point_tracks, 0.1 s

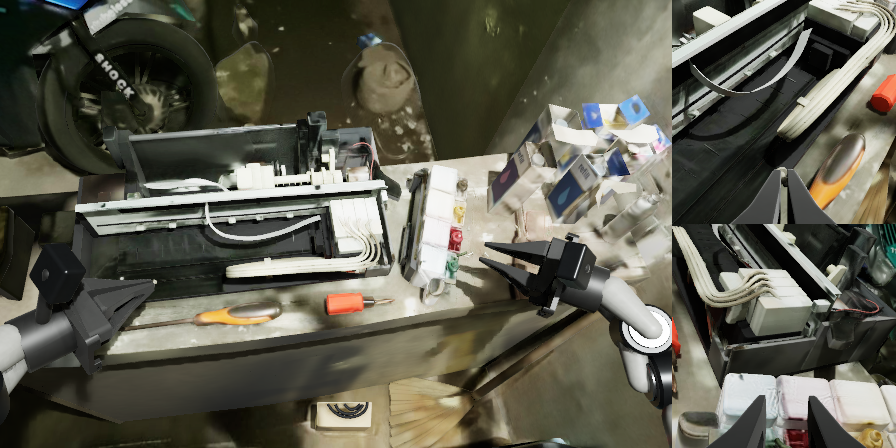R 201 39 653, -89 -31 33, 38 -91 15, 18. L -224 76 585, 67 -34 66, 68 63 -37, 3. Camera 713, 7 -46 -88
0: (588.2, 287.0, 0.614)
1: (486.0, 267.7, 0.651)
2: (495.7, 240.8, 0.656)
10: (33.4, 340.2, 0.506)
11: (148.8, 295.7, 0.580)
12: (138.2, 282.5, 0.589)

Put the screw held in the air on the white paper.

0: (593.2, 288.6, 0.630)
1: (493.9, 266.3, 0.674)
2: (504.7, 241.1, 0.681)
10: (20.5, 356.7, 0.516)
11: (129.9, 304.5, 0.597)
12: (119.7, 293.3, 0.603)
